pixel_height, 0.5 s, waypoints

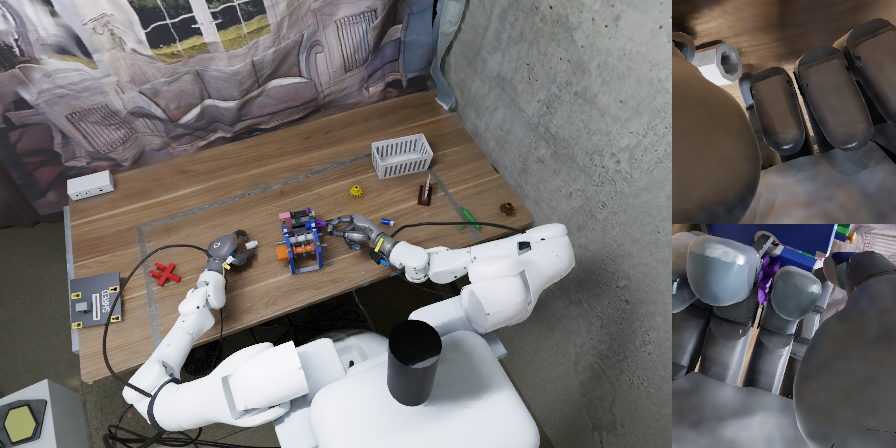R -21 1105 709, -98 16 -12, 2 -53 -85, 0, tips -40 -162 224, -40 -167 224, -8 -128 156, 13 -124 144, 20 -139 139. L -282 1227 726, 38 86 34, -53 -10 84, 39, tips -56 148 226, -54 194 226, -16 144 139, 0 148 130, 17 150 127. Camera 1238, 0 83 55, 100 0 0

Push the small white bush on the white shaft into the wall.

R329230133t500500500i500500500m500500500 L249247009500501500461t506509497i504490497r500500500l500500500
